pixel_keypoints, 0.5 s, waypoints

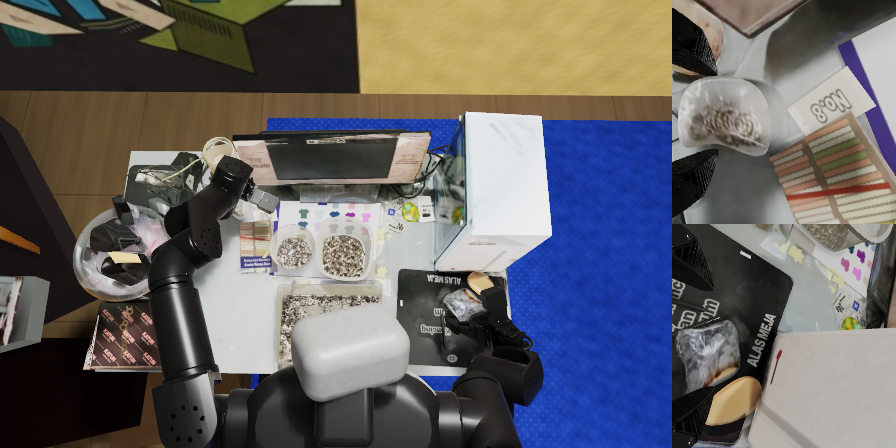R 341 214 1274, -17 -25 95, 95 -28 9, 92. L -320 -70 1448, -24 17 96, -38 89 -25, 73. Camera 1381, 0 -32 -95

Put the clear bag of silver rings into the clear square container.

L392455447385487452396451450
